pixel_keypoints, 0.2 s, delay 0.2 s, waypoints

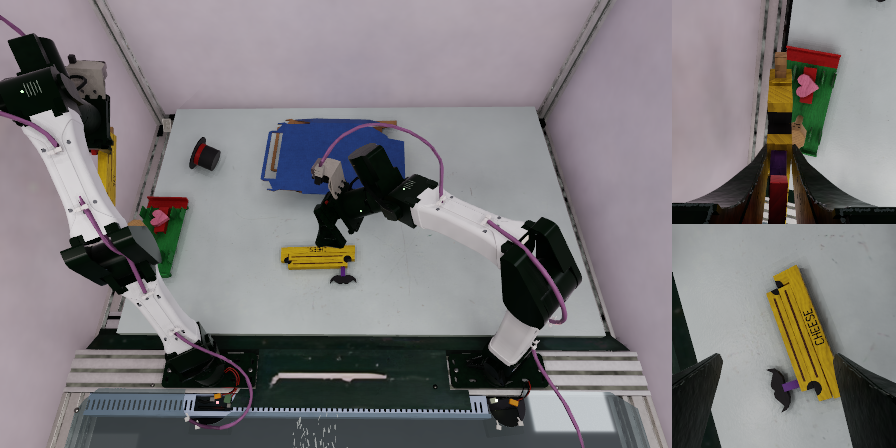R -22 8 898, -79 21 58, 33 -64 69, 82. L -457 -152 810, -19 -4 98, 98 -1 19, 16. Camera 941, -3 -49 -87

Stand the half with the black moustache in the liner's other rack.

R522494523479552536493498532 L233384552266399543256398547
